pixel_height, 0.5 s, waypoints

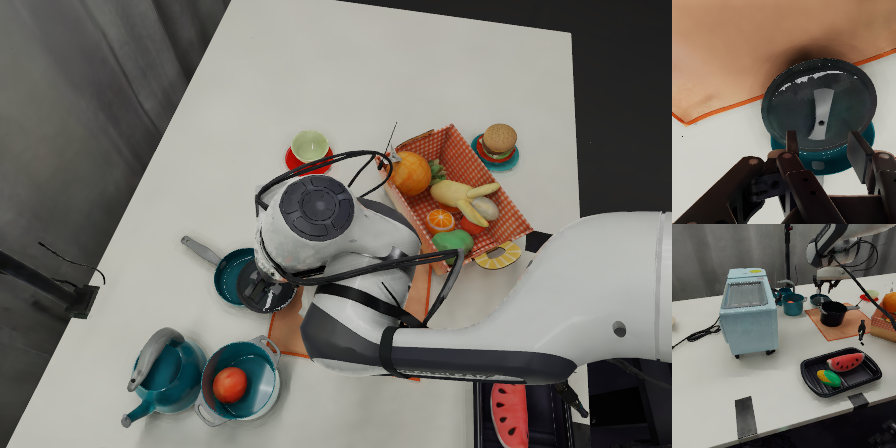R -110 679 258, -27 95 17, -52 0 -85, 42. Camera 775, 0 89 46, 100 0 0

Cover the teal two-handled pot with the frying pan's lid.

R263273094502500502499
